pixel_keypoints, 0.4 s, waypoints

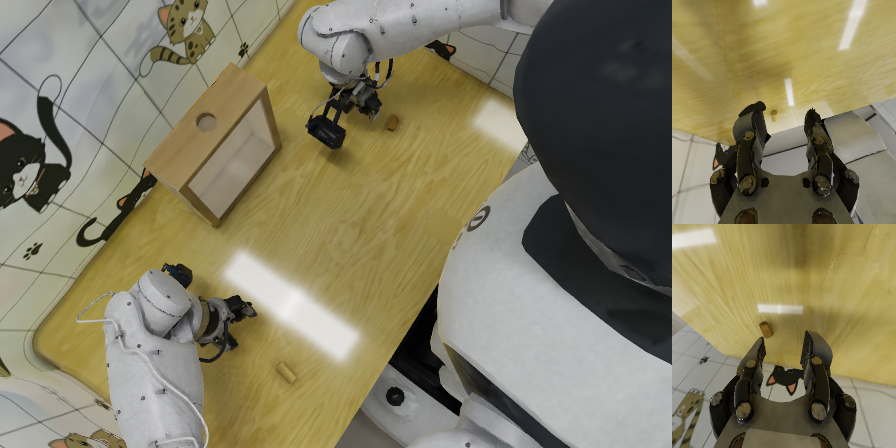R 57 -232 1039, 25 27 93, -75 -55 36, 50. L -173 179 920, 34 23 91, 67 -74 -7, 50. Camera 1023, 0 -23 -97

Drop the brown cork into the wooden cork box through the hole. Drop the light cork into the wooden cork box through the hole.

R541336502573353505539335500 L409686522454690515426739496
